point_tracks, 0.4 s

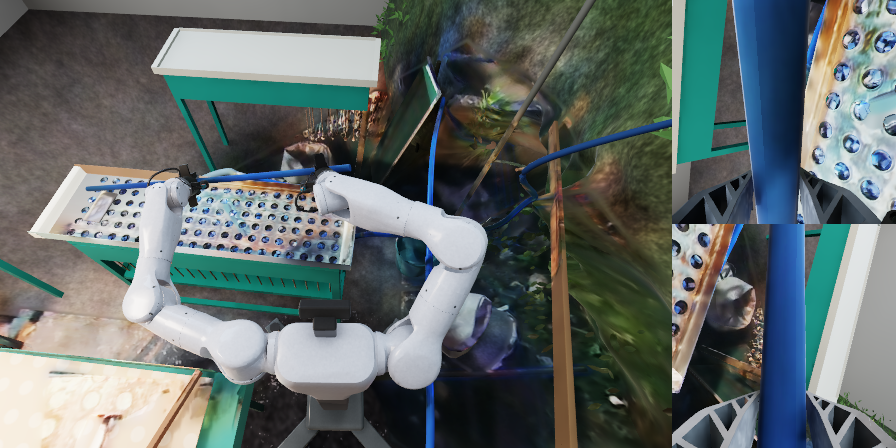R -50 -166 1101, -19 -40 89, -20 -88 -44, 22. L -497 -153 1277, -1 -30 95, 14 94 30, 22. Camera 1279, -2 -52 -86
0: (326.5, 181.9, 0.993)
1: (321.3, 176.6, 1.110)
2: (318.3, 163.8, 1.091)
10: (183.7, 188.3, 1.163)
11: (198.5, 187.0, 1.284)
12: (195.4, 175.4, 1.271)

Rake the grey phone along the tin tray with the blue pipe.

0: (313.0, 178.8, 0.988)
1: (308.0, 168.9, 1.098)
2: (306.1, 162.9, 1.088)
10: (174.4, 189.2, 1.170)
11: (189.0, 183.4, 1.286)
12: (187.1, 178.0, 1.279)
